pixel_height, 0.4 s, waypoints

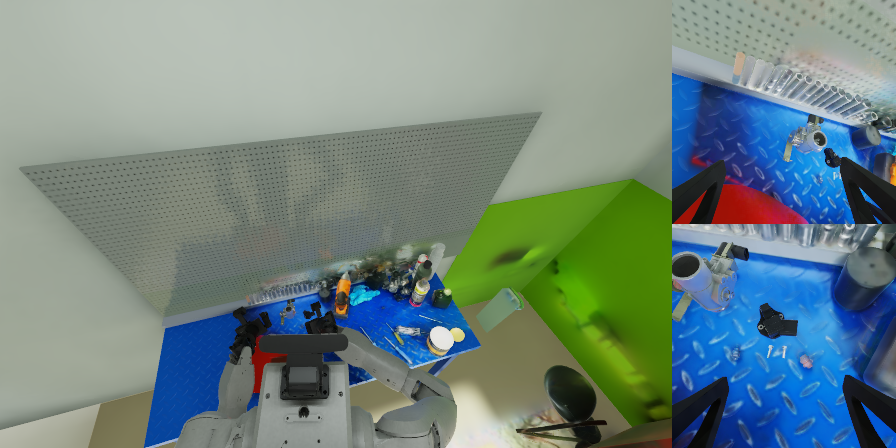R -60 1230 554, -30 76 58, 89 1 45, 89. L -311 1107 499, -3 60 80, 85 -40 33, 89. Camera 1318, 2 72 70, 100 -2 0

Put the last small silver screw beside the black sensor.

done
